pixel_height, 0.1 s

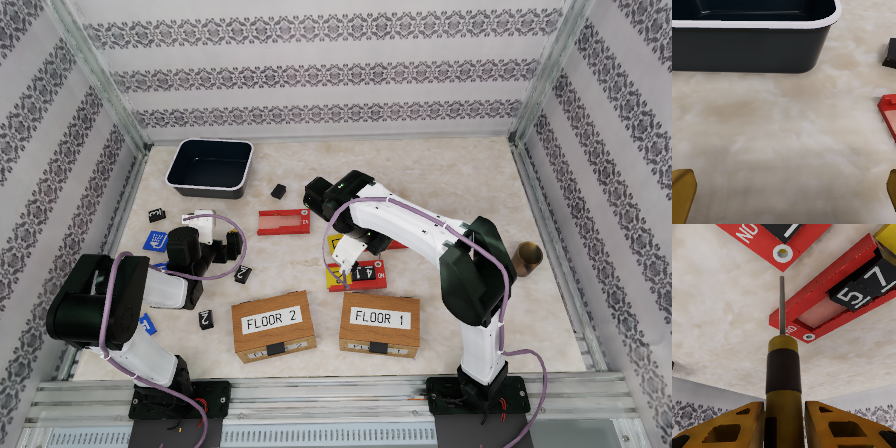R 75 750 474, 40 85 34, -70 4 71, 17. L -327 837 544, 3 44 90, 100 1 -4, 93. Camera 893, -2 83 56, 100 3 0

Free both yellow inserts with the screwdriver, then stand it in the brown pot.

R381238139502498503485 L215233057
